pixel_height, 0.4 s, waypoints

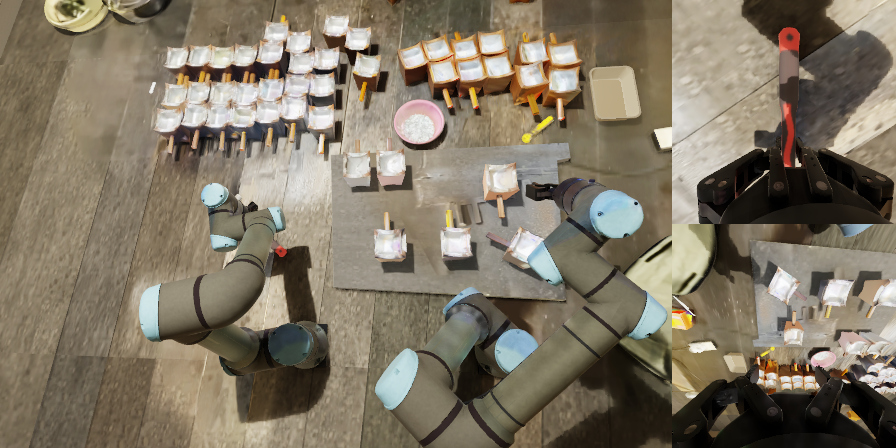R 371 1008 366, 2 86 51, -100 1 2, 88. L -518 1425 427, 0 100 0, -66 0 -75, 25. Camera 1441, -14 95 28, 99 14 0

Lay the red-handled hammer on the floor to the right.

L248222040500500500475
